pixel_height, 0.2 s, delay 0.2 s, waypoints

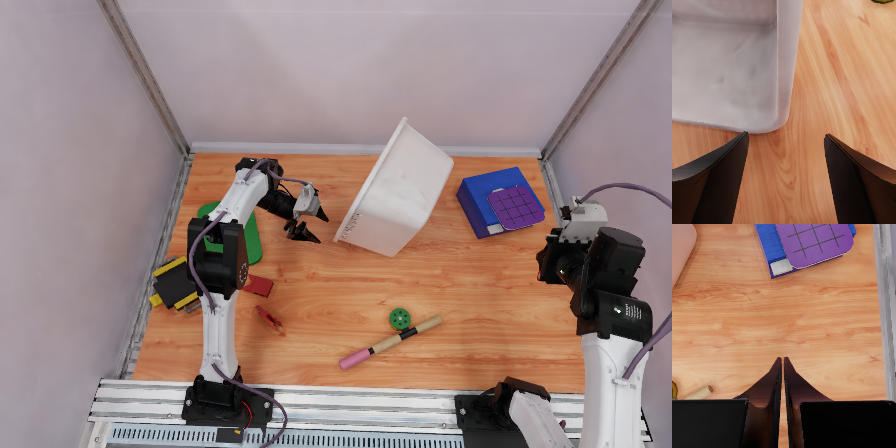R 406 711 342, 5 58 81, 100 0 -6, 0. L -50 859 494, 87 43 -23, -30 10 -95, 60. Camera 970, -1 86 51, 100 1 0

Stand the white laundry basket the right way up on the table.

R542256259501500500500 L326228121499499492501
